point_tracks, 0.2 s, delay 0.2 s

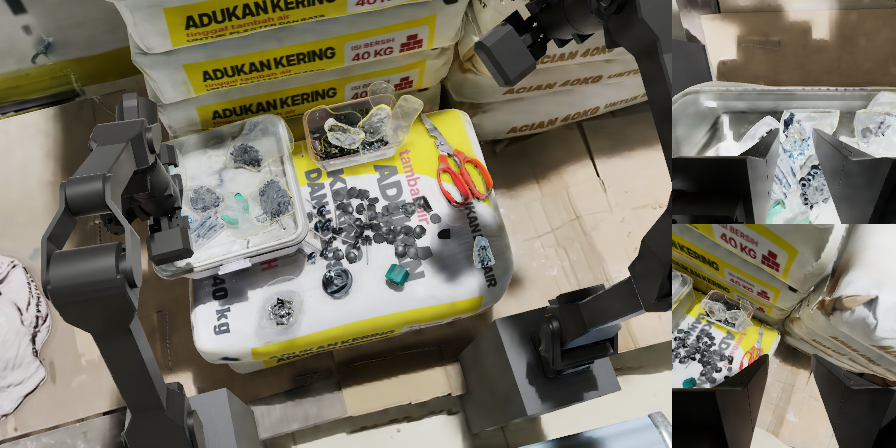R 232 -239 786, -13 -16 98, 78 -63 0, 39. L -251 -3 1040, 6 40 92, -24 -88 40, 30. Camera 1025, 0 -36 -93
0: (579.3, 8.1, 0.669)
1: (510.4, 39.5, 0.786)
2: (549.1, 8.4, 0.786)
10: (153.5, 187.8, 0.931)
11: (175.4, 207.9, 1.051)
12: (179.9, 236.0, 1.030)

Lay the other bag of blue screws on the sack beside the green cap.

0: (579.3, 8.3, 0.669)
1: (510.1, 39.8, 0.786)
2: (549.4, 8.2, 0.786)
10: (153.9, 188.6, 0.931)
11: (176.4, 212.6, 1.048)
12: (179.7, 232.5, 1.034)
